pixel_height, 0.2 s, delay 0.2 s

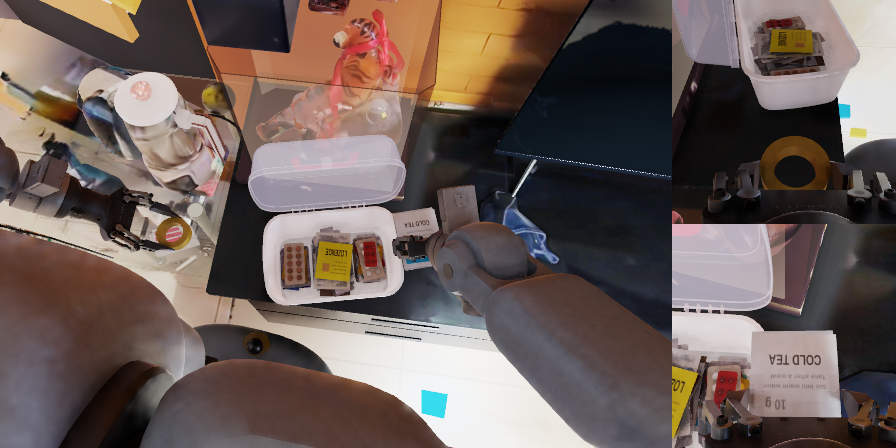R 153 766 263, -6 91 40, 99 1 14, 79. L -297 766 276, 68 73 -6, -9 0 -100, 60. Camera 908, 0 93 36, 100 0 0

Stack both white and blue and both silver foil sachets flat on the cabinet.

R450240142500505499497 L173233142500500500492
